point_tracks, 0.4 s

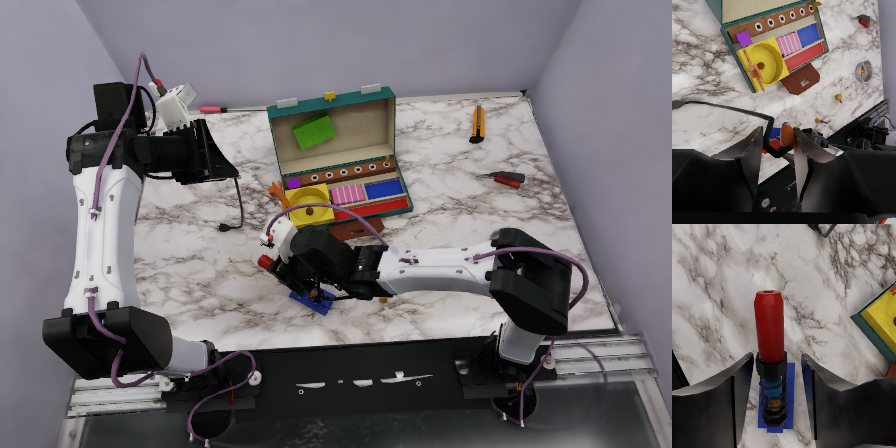R -101 96 845, -73 -3 69, 42 -80 42, 48. L -205 -99 741, 57 -18 80, 80 -8 -59, 29. Camera 890, -2 -48 -88
0: (328.8, 276.3, 0.762)
1: (280.3, 283.4, 0.831)
2: (295.5, 256.1, 0.859)
10: (166.2, 176.2, 0.645)
11: (233.9, 168.4, 0.726)
12: (216.9, 172.5, 0.755)

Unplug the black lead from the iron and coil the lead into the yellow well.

0: (344.4, 272.2, 0.731)
1: (306.6, 288.1, 0.819)
2: (319.4, 265.8, 0.844)
10: (178.8, 164.2, 0.603)
11: (235.7, 140.2, 0.689)
12: (227.0, 140.1, 0.699)
